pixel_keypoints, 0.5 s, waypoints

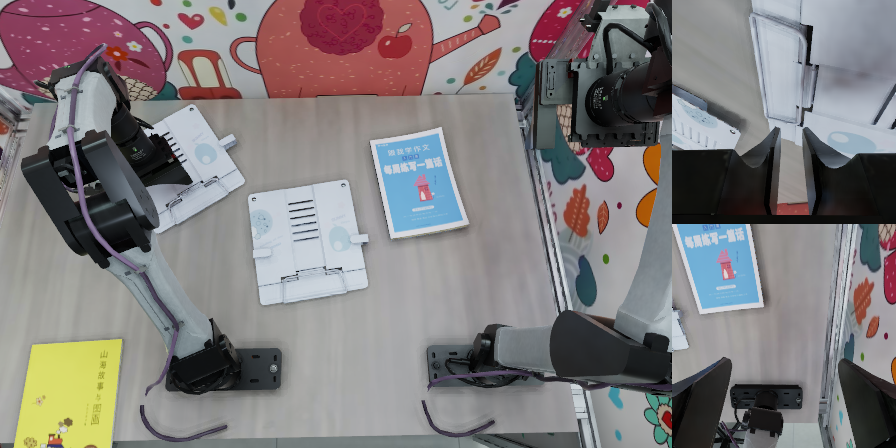R 305 -114 564, -1 -15 99, 100 -2 0, 87. L -301 -91 830, 16 56 81, -54 -64 55, 18. Camera 810, -1 -35 -94

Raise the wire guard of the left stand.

R789363500 L323376535349431532357450530
